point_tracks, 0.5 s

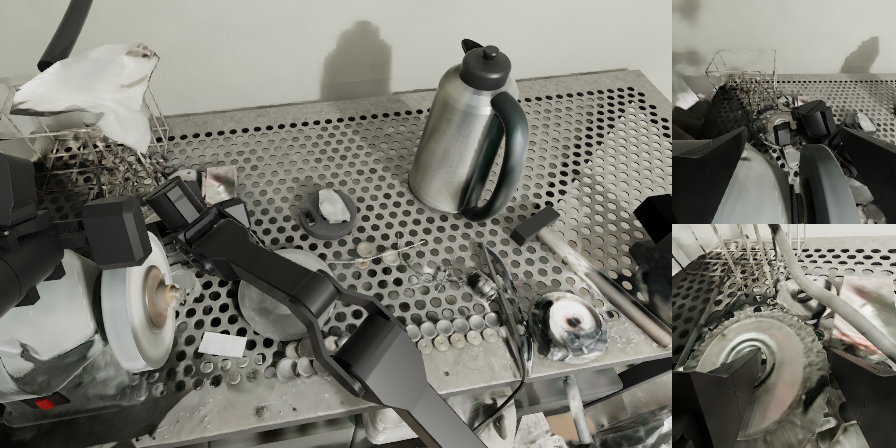R -273 -3 769, -46 -18 87, 86 -32 39, 57. L -273 -8 432, -11 -36 93, 99 -12 7, 86. Camera 666, 1 -57 -82
0: (199.9, 236.0, 0.665)
1: (166.9, 229.1, 0.754)
2: (208.9, 215.9, 0.784)
10: (-1.0, 268.9, 0.321)
11: (125.4, 210.5, 0.436)
12: (19.7, 222.2, 0.428)

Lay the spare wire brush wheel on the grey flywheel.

0: (210.8, 225.1, 0.641)
1: (179.9, 222.0, 0.731)
2: (199.3, 213.1, 0.748)
10: (-1.2, 269.0, 0.321)
11: (125.2, 210.3, 0.436)
12: (19.4, 222.2, 0.428)
